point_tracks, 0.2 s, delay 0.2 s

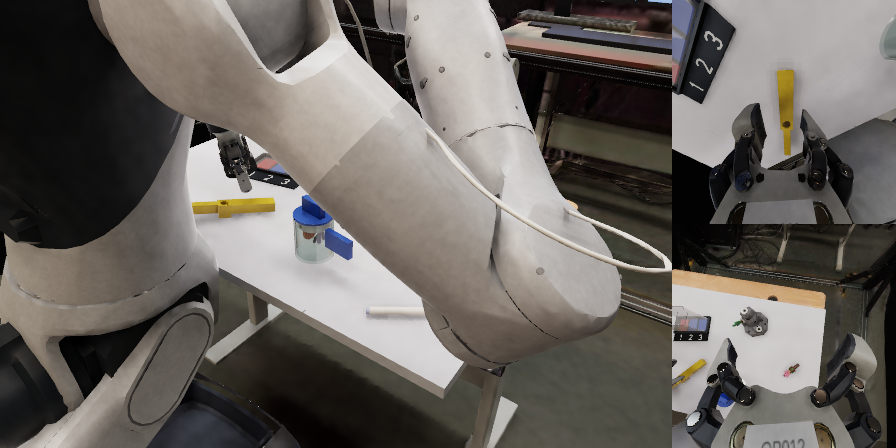R 190 -203 752, 38 10 92, 89 24 -40, 126. L -166 -78 941, 21 80 56, 26 51 -82, 49. Camera 490, 0 -85 -53
0: (452.1, 50.4, 0.641)
1: (418.9, 77.7, 0.781)
2: (518.2, 91.2, 0.723)
10: (223.2, 121.0, 0.873)
11: (247.4, 189.8, 0.912)
12: (242.9, 173.1, 0.969)

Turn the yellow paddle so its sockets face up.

10: (224.8, 125.2, 0.876)
11: (249.0, 193.5, 0.915)
12: (244.4, 177.0, 0.971)
